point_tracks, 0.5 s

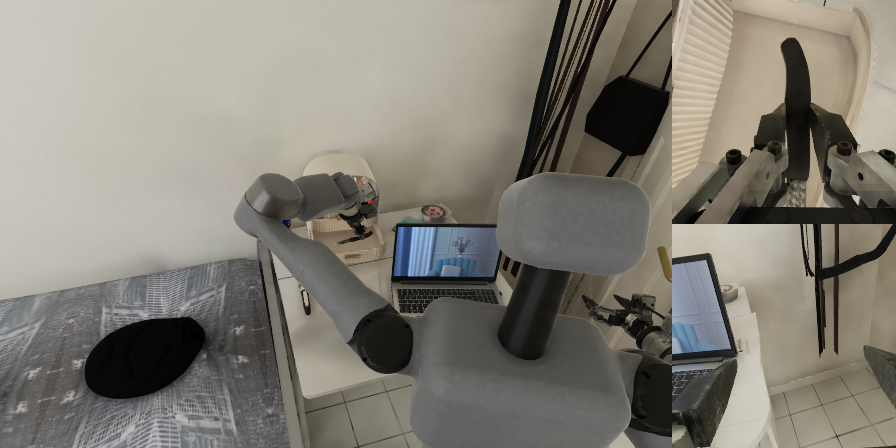R 711 196 1088, -6 -37 93, 100 0 6, 88. L 86 43 1376, 25 45 86, 45 73 -52, 17. Camera 1046, 0 -78 -62
0: (631.8, 322.8, 0.977)
1: (579.8, 296.7, 1.085)
2: (618.1, 296.1, 1.091)
10: (353.9, 220.3, 1.273)
11: (363.8, 240.5, 1.366)
12: (358.6, 232.6, 1.385)

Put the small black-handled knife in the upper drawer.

10: (350.9, 215.4, 1.293)
11: (357.6, 232.9, 1.395)
12: (354.2, 228.5, 1.405)
